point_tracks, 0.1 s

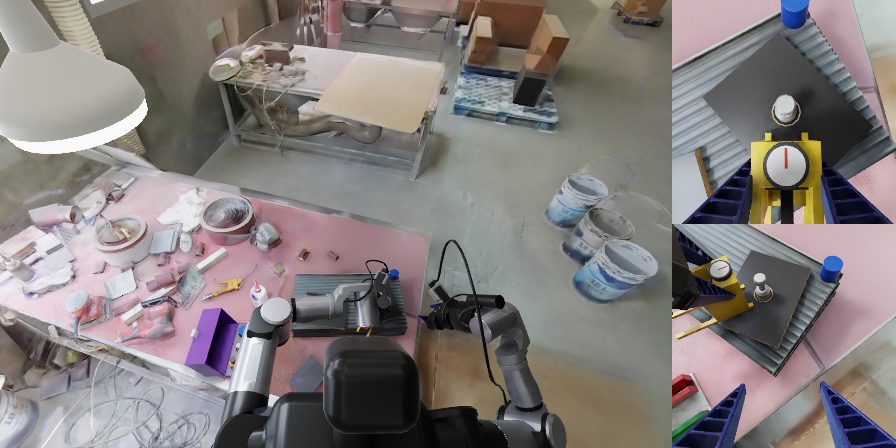R 309 299 1057, -42 12 90, 79 -45 42, 62. L 148 292 1156, 24 19 95, 88 36 -30, 48. Camera 1234, 2 -66 -75
0: (452.9, 316.8, 0.949)
1: (418.3, 318.4, 1.040)
2: (434.2, 304.8, 1.075)
10: (371.3, 304.2, 1.042)
11: (384.1, 306.2, 1.146)
12: (367.4, 298.3, 1.166)

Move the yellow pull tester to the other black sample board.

0: (453.0, 316.8, 0.949)
1: (418.2, 318.4, 1.040)
2: (434.3, 304.7, 1.075)
10: (371.7, 303.2, 1.039)
11: (382.7, 304.3, 1.145)
12: (369.5, 298.0, 1.161)
